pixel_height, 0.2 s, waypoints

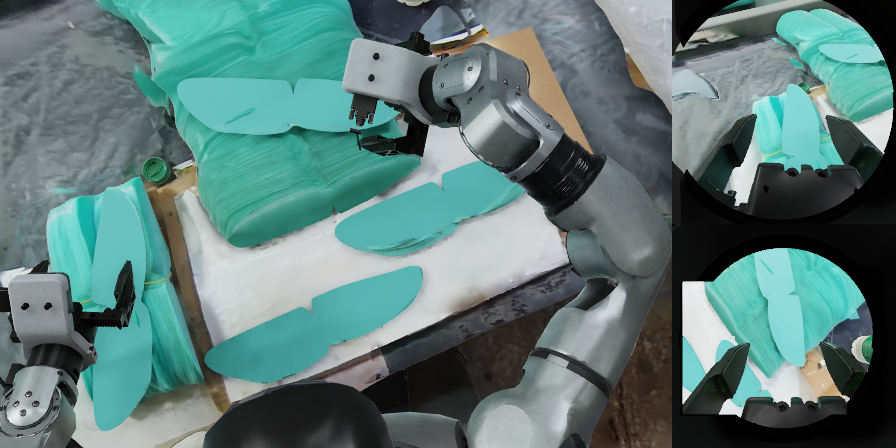R 21 744 219, -55 83 14, 24 -1 97, 82. L -282 747 43, 1 59 81, 100 1 -2, 82. Camera 854, -3 99 12, 100 3 0

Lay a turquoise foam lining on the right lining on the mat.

R355096106499493492500 L095275103496500498500
